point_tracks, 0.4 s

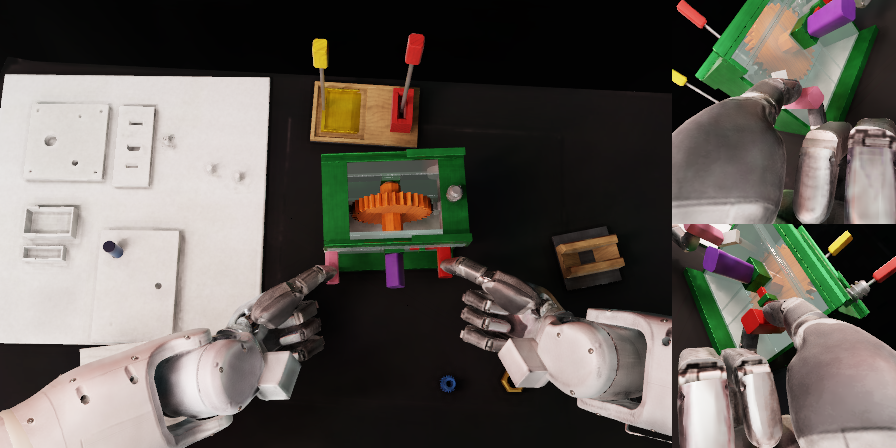R 134 51 889, -90 -42 11, -1 -25 -97, 14, tips -40 -86 194, -37 -105 194, -20 -78 101, 0 -78 92, 18 -85 81. L -6 61 904, 86 -49 11, 1 24 97, 14, tips -44 86 192, -42 108 192, -20 76 99, 0 77 93, 18 84 83. Camera 965, 0 -24 -97
0: (535.4, 307.6, 0.875)
1: (442.8, 268.1, 0.905)
2: (446.7, 262.8, 0.872)
3: (-0.040, -0.086, 0.194)
4: (-0.037, -0.105, 0.194)
5: (-0.020, -0.078, 0.101)
6: (0.000, -0.078, 0.092)
7: (0.018, -0.085, 0.081)
10: (247.3, 321.1, 0.891)
11: (331.5, 275.1, 0.921)
12: (331.0, 270.2, 0.888)
13: (-0.044, 0.086, 0.192)
14: (-0.042, 0.108, 0.192)
15: (-0.020, 0.076, 0.099)
16: (0.000, 0.077, 0.093)
17: (0.018, 0.084, 0.083)

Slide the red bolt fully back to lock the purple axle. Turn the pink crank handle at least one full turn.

0: (535.3, 307.6, 0.875)
1: (443.4, 267.3, 0.899)
2: (446.0, 263.8, 0.878)
10: (241.5, 320.5, 0.882)
11: (326.5, 273.2, 0.907)
12: (326.0, 270.0, 0.885)
